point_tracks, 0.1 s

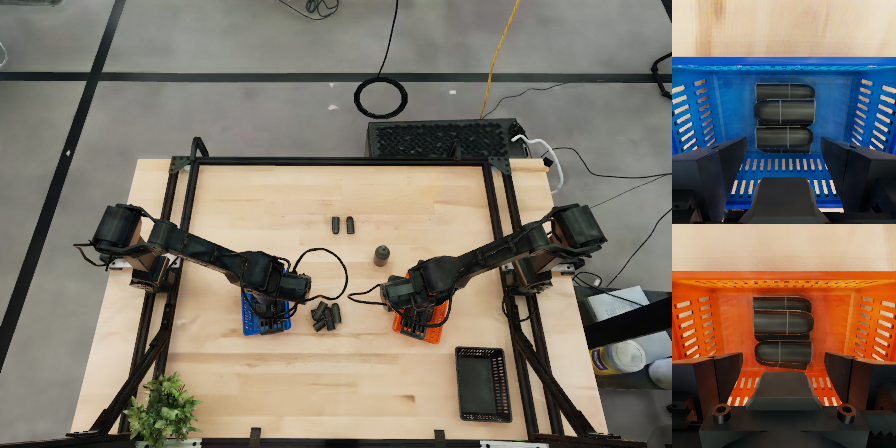R 197 202 1000, -1 41 91, -31 87 -39, 69. L -157 192 1007, 0 40 92, -15 -90 40, 63. Camera 1031, 0 -41 -91
0: (426.0, 293.5, 0.891)
1: (419.9, 289.1, 1.018)
2: (411.6, 323.3, 0.983)
10: (264.6, 289.0, 0.897)
11: (271.2, 285.3, 1.024)
12: (274.0, 318.0, 0.991)

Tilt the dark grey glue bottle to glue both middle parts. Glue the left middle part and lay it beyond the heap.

0: (430.0, 289.3, 0.864)
1: (422.5, 284.9, 0.991)
2: (414.0, 320.4, 0.956)
10: (263.6, 281.8, 0.866)
11: (271.2, 278.4, 0.993)
12: (272.3, 312.8, 0.959)
